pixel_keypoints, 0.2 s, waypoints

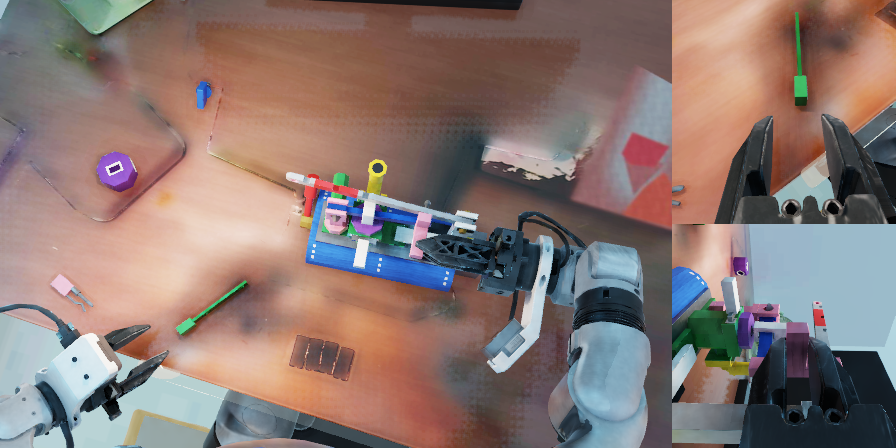R 92 23 846, -98 -19 6, -2 -23 -97, 14. L -205 133 925, 69 -41 60, 61 77 -18, 32. Camera 961, 0 -23 -97

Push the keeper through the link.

R707569500590537492591531508 L228762504337708503310647505
